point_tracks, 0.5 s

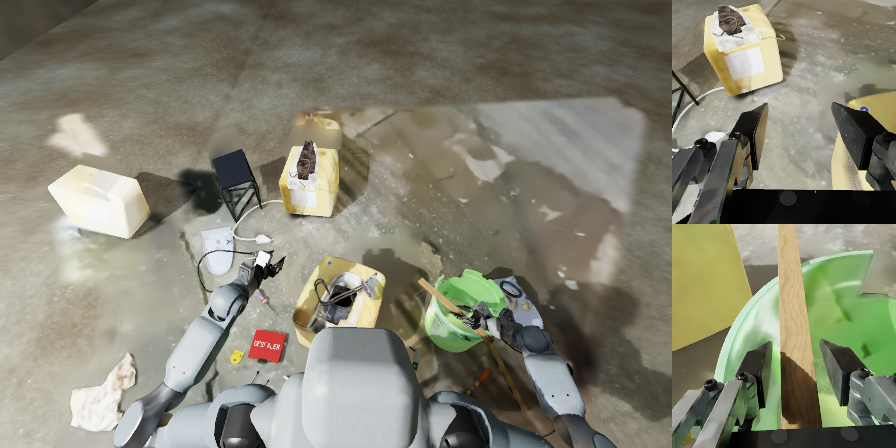R 485 348 1210, -51 -9 86, 76 -51 40, 39. L -218 116 1132, 33 -38 86, 90 39 -18, 50. Camera 1475, -1 -62 -79
0: (483.4, 320.8, 1.107)
1: (451.4, 314.5, 1.198)
2: (460.1, 305.4, 1.221)
10: (261.3, 270.9, 1.028)
11: (286.7, 258.4, 1.126)
12: (270.6, 250.9, 1.138)

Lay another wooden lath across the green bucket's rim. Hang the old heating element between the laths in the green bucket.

0: (490.9, 319.4, 1.063)
1: (456.5, 313.5, 1.154)
2: (467.4, 302.5, 1.180)
10: (273.4, 268.5, 1.028)
11: (297.2, 260.8, 1.130)
12: (284.4, 252.5, 1.142)
